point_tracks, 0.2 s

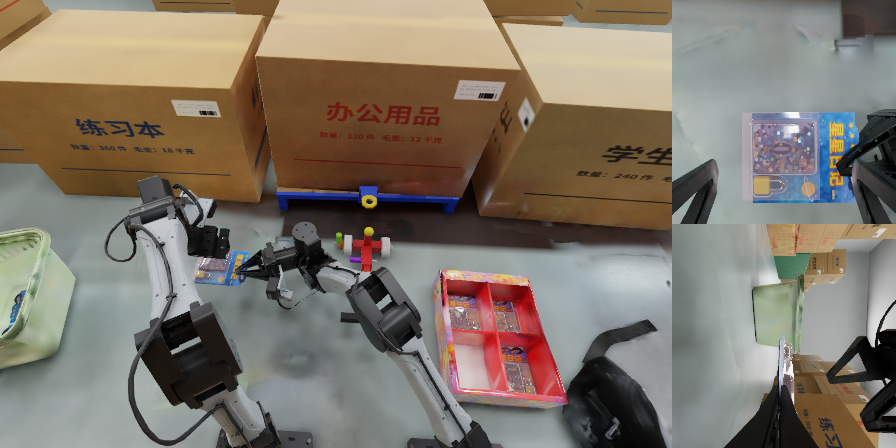R -235 118 835, -95 24 -19, 0 -62 -79, 2. L -304 52 789, 2 23 97, 100 7 -4, 93. Camera 863, 1 -62 -79
0: (288.9, 259.0, 0.857)
1: (242.6, 273.7, 0.843)
2: (240.6, 269.3, 0.826)
10: (182.8, 236.5, 0.672)
11: (230.2, 247.9, 0.787)
12: (183.0, 244.5, 0.791)

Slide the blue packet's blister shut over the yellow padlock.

0: (288.8, 258.6, 0.856)
1: (242.2, 273.0, 0.841)
2: (240.5, 268.9, 0.825)
10: (182.8, 237.0, 0.672)
11: (230.6, 248.5, 0.786)
12: (182.9, 245.1, 0.791)
